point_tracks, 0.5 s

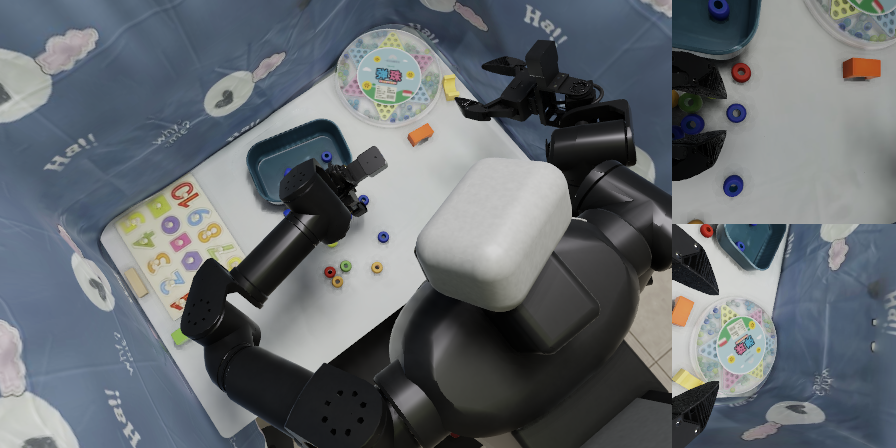R 278 -303 1009, -62 -39 68, 64 -76 14, 92. L 52 -61 1140, 35 4 94, 48 85 -21, 35. Camera 1157, 0 -23 -97
0: (515.1, 93.8, 0.927)
1: (450.1, 101.2, 1.001)
2: (481.6, 63.6, 1.017)
10: (340.9, 193.8, 1.028)
11: (363.2, 208.4, 1.134)
12: (352.0, 189.2, 1.146)

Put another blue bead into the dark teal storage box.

10: (344.8, 195.2, 1.060)
11: (366.1, 209.3, 1.167)
12: (355.1, 190.4, 1.179)
